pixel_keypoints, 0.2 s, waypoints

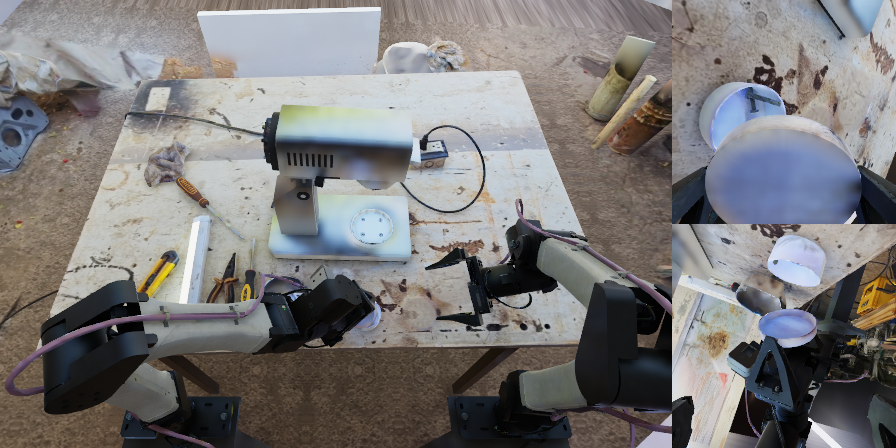R 194 130 760, -88 25 40, 17 96 -23, 89. L 44 172 801, 54 5 84, 64 -67 -37, 71. Camera 856, -2 -55 -84

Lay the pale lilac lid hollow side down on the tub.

R681595477607566484619658475 L497627505536609523507647498
